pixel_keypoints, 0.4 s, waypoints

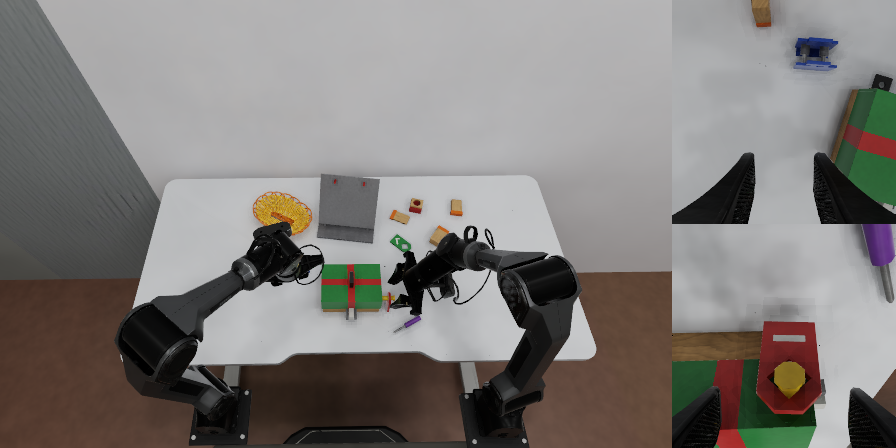R 145 173 1015, -50 51 70, 0 81 -58, 59. L -109 115 950, -6 28 96, 96 -26 13, 32. Camera 1027, 0 -54 -84

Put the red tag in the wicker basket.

R585579513553587513556633509 L450560500466568500442579499
